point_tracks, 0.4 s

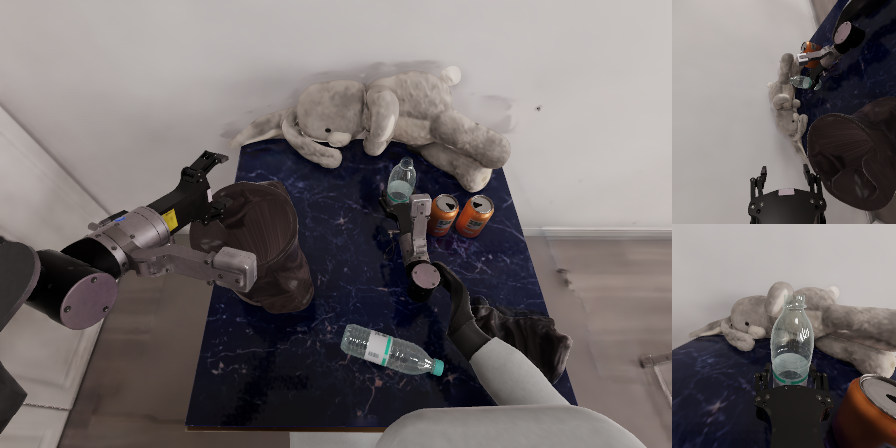R 163 -75 910, -9 -81 58, 100 -8 4, 70. L -181 -65 554, 38 -49 78, -9 82 56, 70. Camera 823, 0 -53 -85
0: (409.1, 233.2, 0.840)
1: (382.0, 196.1, 0.908)
2: (416.6, 193.5, 0.912)
10: (162.2, 219.5, 0.460)
11: (223.2, 206.8, 0.579)
12: (217.7, 155.8, 0.529)

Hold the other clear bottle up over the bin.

0: (411.4, 242.5, 0.827)
1: (383.7, 204.2, 0.895)
2: (418.9, 201.5, 0.899)
10: (162.4, 219.5, 0.460)
11: (223.4, 207.0, 0.579)
12: (217.8, 155.5, 0.528)
